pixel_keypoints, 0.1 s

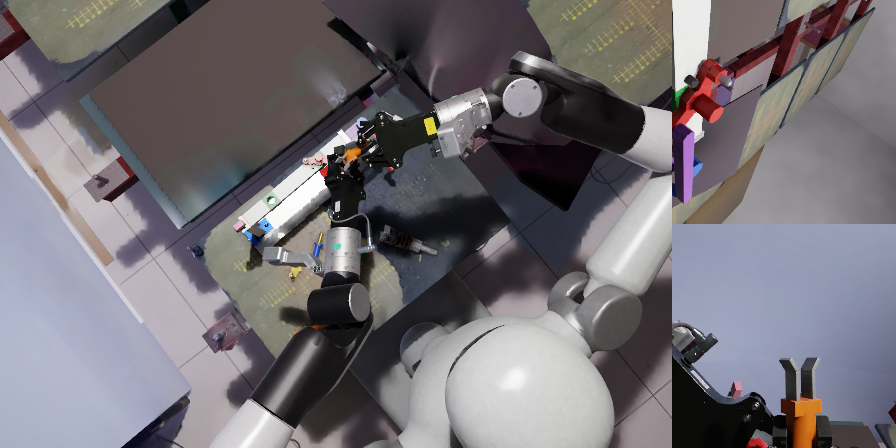R 32 -113 885, -94 32 14, -35 -88 -32, 16. L 19 -110 964, 4 -92 38, -57 -34 -75, 38. Camera 1302, 0 -8 -100

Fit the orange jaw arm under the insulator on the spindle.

R596356522525399498522380505 L508501500507401515514408485
